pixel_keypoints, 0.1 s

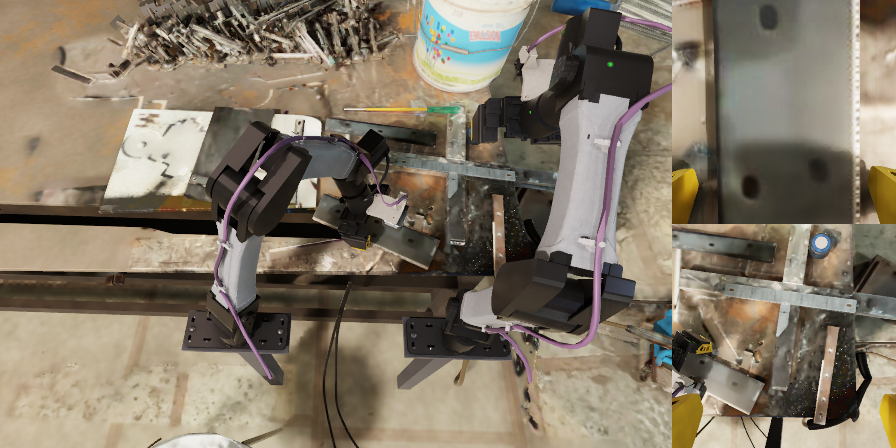R 295 -154 679, -2 1 100, 100 2 2, 93. L 86 5 922, 38 59 71, -44 79 -42, 91. Camera 803, 1 -48 -88

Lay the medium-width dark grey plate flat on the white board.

R714333500 L520453499532522508544485490
